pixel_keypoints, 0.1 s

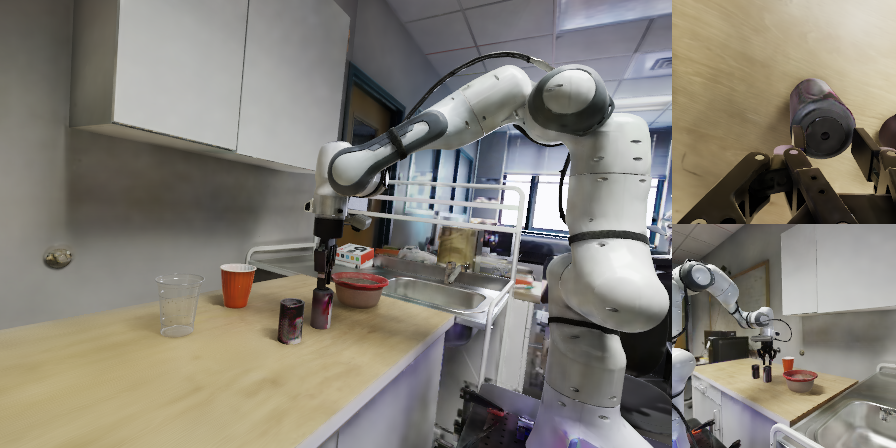R -31 147 826, -9 99 6, -22 4 -97, 41. Camera 464, 9 -99 -6

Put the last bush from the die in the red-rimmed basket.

R492517501491583505485592496
